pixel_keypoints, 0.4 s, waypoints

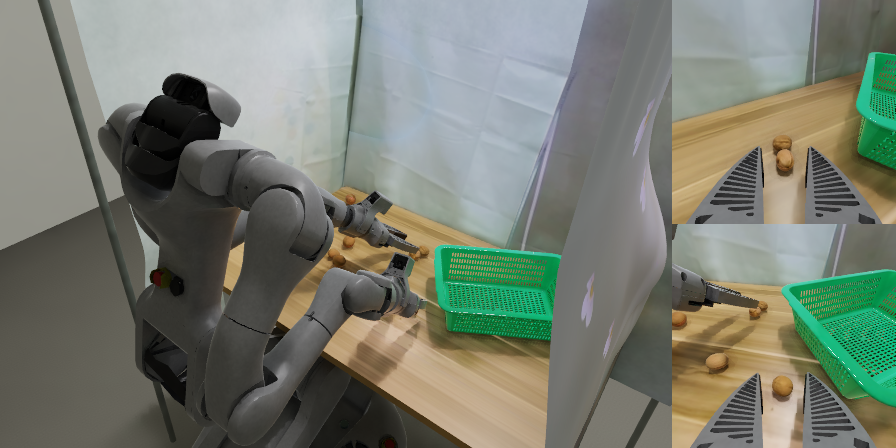R 184 185 1295, 36 16 92, 88 27 -40, 58. L 205 53 1491, 75 30 59, 39 52 -76, 58. Camera 951, 0 -83 -56

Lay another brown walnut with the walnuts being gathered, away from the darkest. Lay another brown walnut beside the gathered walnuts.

R564623534563618530588631533 L548527523582553525571534519
